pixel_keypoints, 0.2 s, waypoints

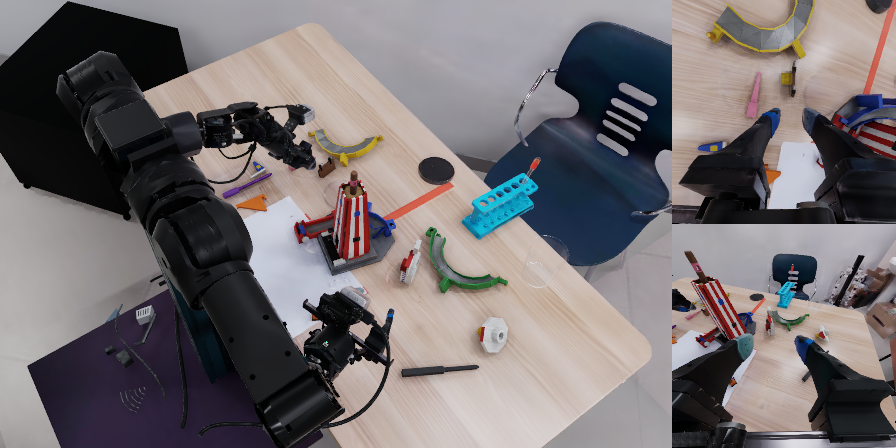R 65 127 999, 59 -47 66, 79 50 -35, 52. L -62 -132 1356, 51 34 79, 68 39 -61, 27. Camera 1094, 1 -57 -82

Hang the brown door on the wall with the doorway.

R496683500523600499557634501 L446379509482419510470410507
